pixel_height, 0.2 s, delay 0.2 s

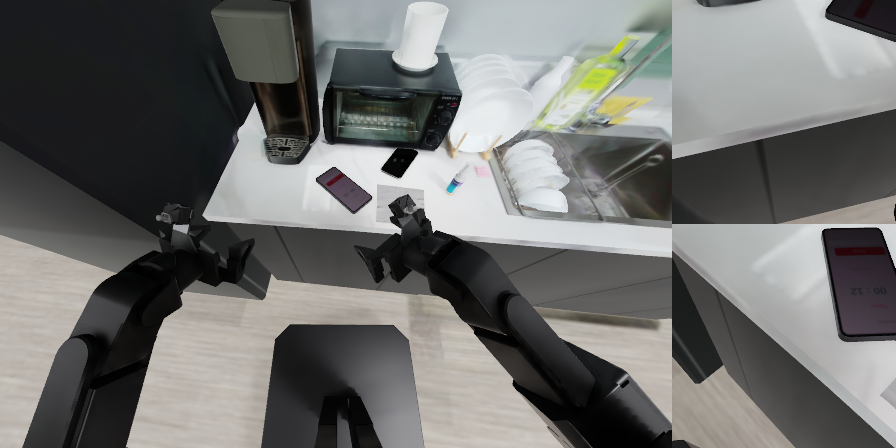R 83 380 192, -53 57 63, 77 0 64, 99. L -216 378 188, 26 53 80, 95 0 -31, 99. Base. Camera 510, 0 87 50, 100 0 0

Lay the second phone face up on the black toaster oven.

R377235131500500500500 L227237132500500500500 B519495502
